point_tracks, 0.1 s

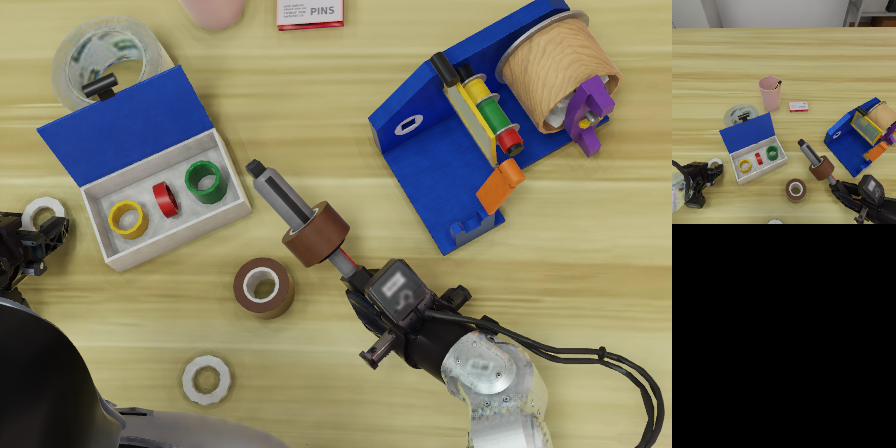R 25 55 849, -57 -39 72, -70 69 -18, 20. L -289 -2 952, 21 -35 91, 98 9 -19, 45. Camera 877, -14 -30 -94
0: (456.8, 354.6, 0.762)
1: (381.1, 271.7, 0.853)
2: (349.2, 304.0, 0.845)
10: (-28.5, 271.6, 0.843)
11: (69.8, 225.3, 0.946)
12: (8.2, 219.3, 0.958)

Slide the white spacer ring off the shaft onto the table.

0: (457.0, 354.3, 0.762)
1: (373.5, 279.4, 0.851)
2: (357.5, 295.7, 0.847)
10: (-26.5, 276.7, 0.850)
11: (70.1, 231.1, 0.953)
12: (12.2, 224.6, 0.965)
